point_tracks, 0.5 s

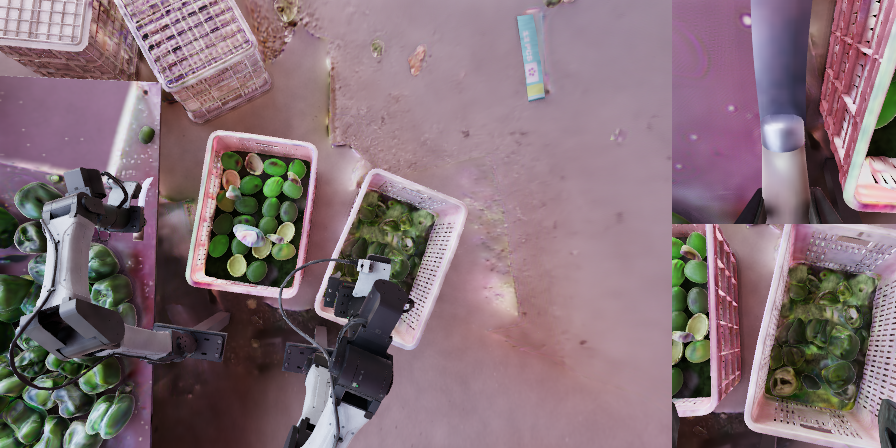R 54 120 691, 4 -39 92, 99 17 3, 98. L -543 -6 907, -4 9 99, 100 3 4, 21. Camera 1360, 4 -8 -100
0: (364.3, 318.7, 0.580)
1: (334.2, 276.7, 0.689)
2: (389.7, 285.9, 0.692)
10: (110.5, 216.9, 0.788)
11: (146.0, 222.0, 0.908)
12: (130.6, 221.6, 0.906)

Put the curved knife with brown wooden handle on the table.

10: (96.0, 209.9, 0.816)
11: (128.5, 215.6, 0.936)
12: (121.2, 215.6, 0.935)
